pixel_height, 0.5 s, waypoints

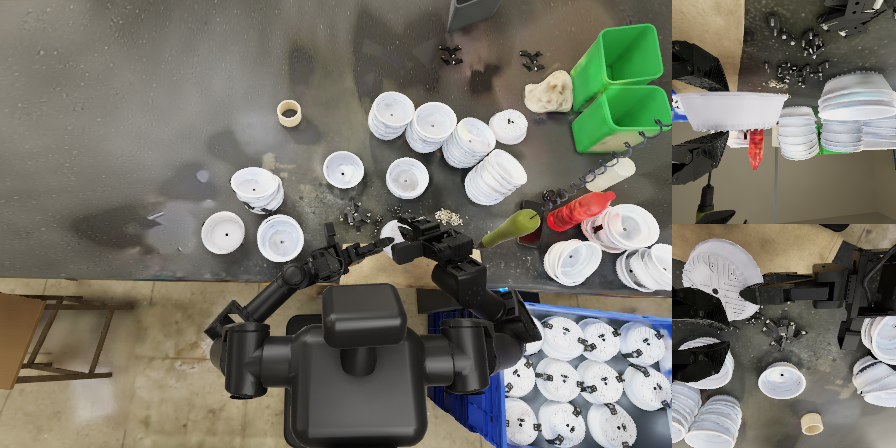R 207 991 310, -31 82 49, -19 -56 81, 15. L 195 1116 285, 92 20 35, 19 -98 5, 45. Camera 1215, 1 95 30, 100 -1 0

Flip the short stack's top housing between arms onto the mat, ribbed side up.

R401224224500500500501 L400263060495519507455
